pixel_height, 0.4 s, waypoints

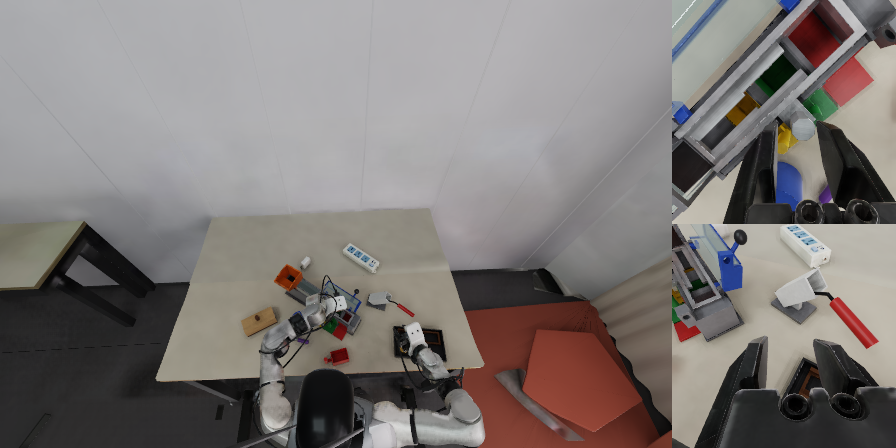R 194 962 327, -36 48 80, 91 1 41, 33. L -55 1009 397, 20 97 16, 23 12 -97, 27. Camera 1093, -2 76 65, 100 3 0

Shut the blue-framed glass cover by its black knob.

R368299138471491541505 L316314117516482476501
